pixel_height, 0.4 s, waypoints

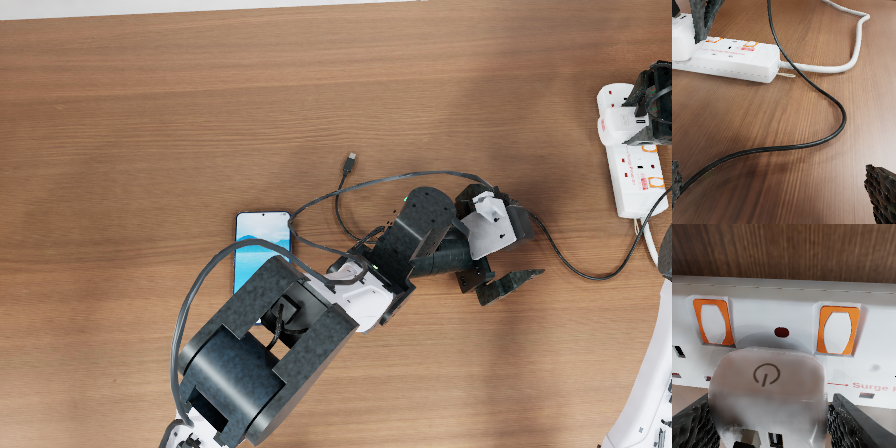R 417 853 475, -28 95 14, -2 14 -99, 50. L 238 839 298, 93 30 23, 24 0 -97, 89. Camera 906, 0 93 36, 100 0 0

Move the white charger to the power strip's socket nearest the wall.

R633144053499495500485 L521239068
